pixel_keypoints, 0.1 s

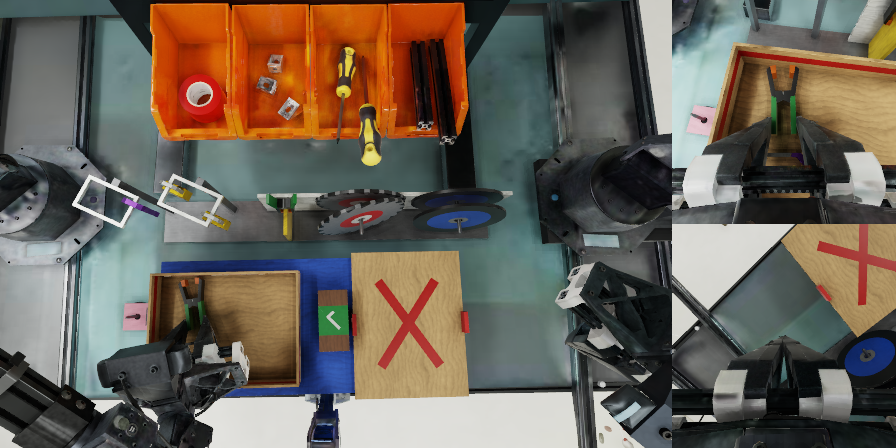R 270 129 433, -18 35 92, -76 -64 9, 0. L -201 146 554, -14 -57 81, 98 -18 5, 24. Camera 682, 2 -16 -99

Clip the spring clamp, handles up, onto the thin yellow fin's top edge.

R847655500747680500733663500 L342774480366651485352655487
